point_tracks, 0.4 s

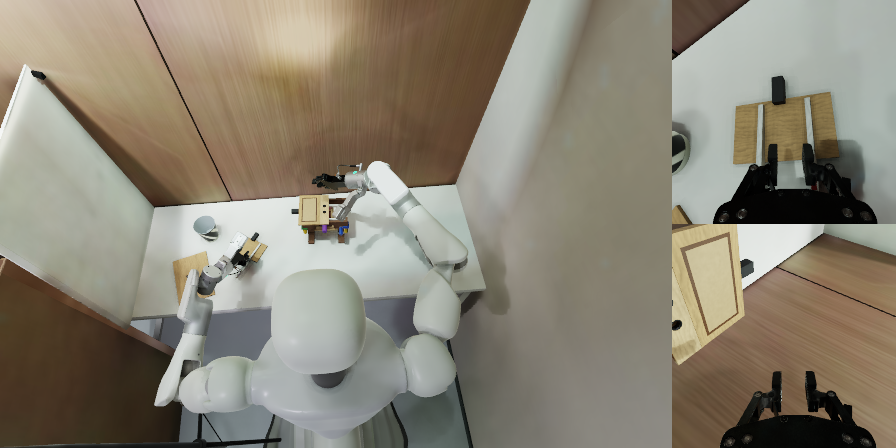R -63 -146 1267, -80 -1 60, -56 -32 -76, 22. L -362 109 1380, 20 -29 94, 85 53 -2, 22. Camera 1298, -3 -52 -85
0: (345.8, 181.1, 1.195)
1: (321.9, 185.6, 1.283)
2: (314.8, 180.7, 1.251)
10: (228.1, 264.3, 1.268)
11: (247.6, 254.9, 1.380)
12: (238.4, 249.2, 1.380)

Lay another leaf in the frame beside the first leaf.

0: (345.8, 181.2, 1.195)
1: (322.0, 185.6, 1.284)
2: (314.7, 180.7, 1.251)
10: (215.3, 264.4, 1.277)
11: (238.2, 257.0, 1.385)
12: (229.0, 252.2, 1.393)
